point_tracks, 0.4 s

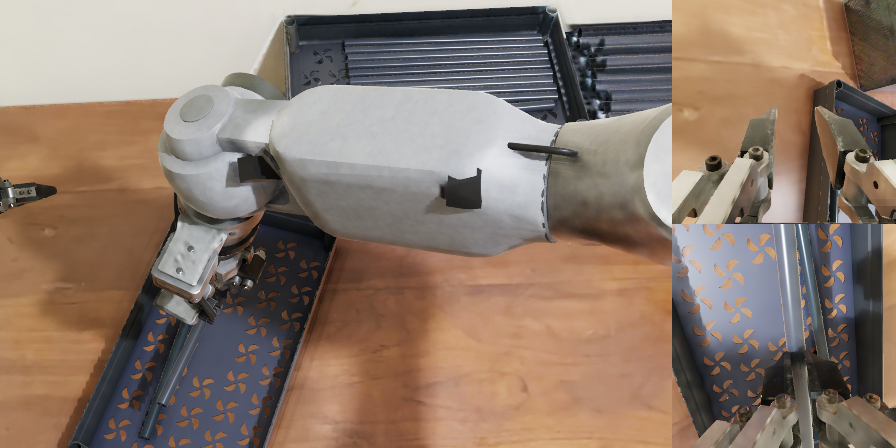R -131 75 856, -16 43 89, -93 -38 1, 11. L -331 -34 886, 54 -13 83, 81 -18 -55, 26. Camera 880, 0 -50 -86
0: (217.9, 248.1, 0.750)
1: (227.8, 298.3, 0.856)
2: (201.4, 287.5, 0.857)
10: (-62.8, 205.5, 0.787)
11: (52.6, 189.7, 0.874)
12: (27.6, 198.0, 0.899)

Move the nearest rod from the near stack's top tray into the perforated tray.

0: (214.5, 296.2, 0.812)
1: (219.5, 337.9, 0.917)
2: (203.2, 332.2, 0.917)
10: (-62.9, 205.3, 0.787)
11: (52.7, 189.8, 0.874)
12: (27.5, 198.0, 0.899)
